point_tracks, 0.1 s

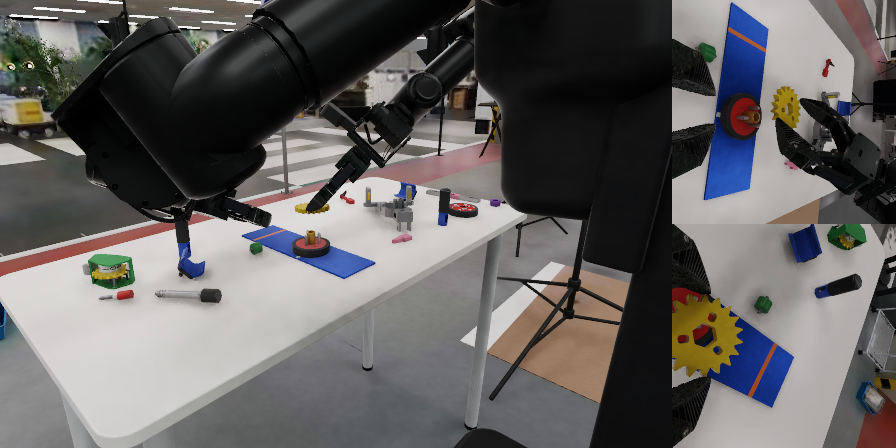R -57 -34 1008, -67 66 33, 18 -29 94, 78. L -145 -7 876, 50 25 83, 82 17 -55, 29. Camera 403, 0 -94 -34
0: (346.8, 171.3, 0.968)
1: (305.3, 214.8, 0.962)
2: (315.5, 203.5, 1.054)
10: (217.2, 202.6, 0.777)
11: (270.8, 222.7, 0.863)
12: (252.7, 218.4, 0.890)

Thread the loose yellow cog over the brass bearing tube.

0: (346.8, 178.4, 0.951)
1: (306.6, 219.4, 0.966)
2: (312.8, 212.1, 1.019)
10: (217.3, 202.5, 0.777)
11: (271.1, 222.7, 0.863)
12: (252.5, 218.4, 0.890)
